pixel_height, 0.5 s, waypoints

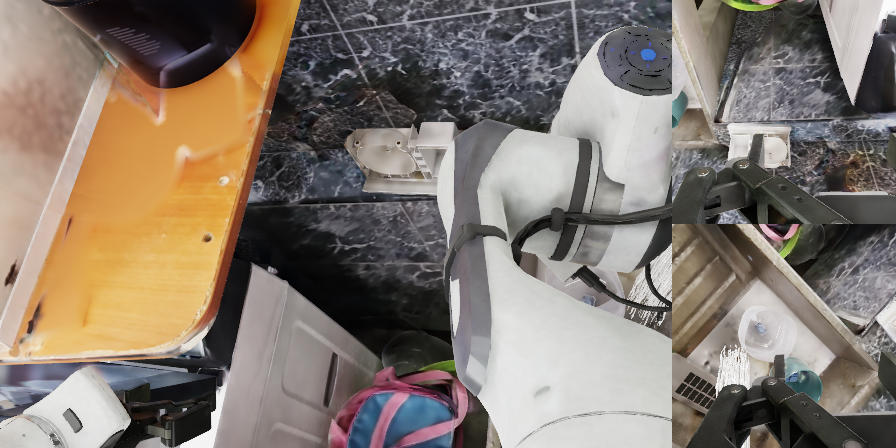R -15 740 362, -26 96 13, -56 -25 79, 71. L -448 629 161, 8 89 45, -98 -2 19, 88. Camera 1218, -33 83 46, 93 37 0

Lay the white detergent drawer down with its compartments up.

R496144406473556546499 L181396589500500500501
